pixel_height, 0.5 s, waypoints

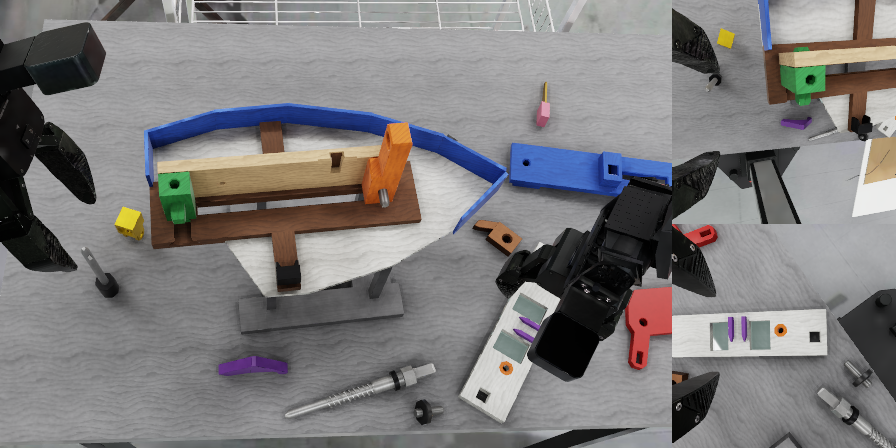R 310 797 247, 1 100 2, -86 0 50, 77. L -193 666 272, 37 89 -28, -1 -29 -96, 80. Camera 867, 8 91 40, 100 -8 0

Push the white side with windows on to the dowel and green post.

R535316052499501500501 L085237201500500500501
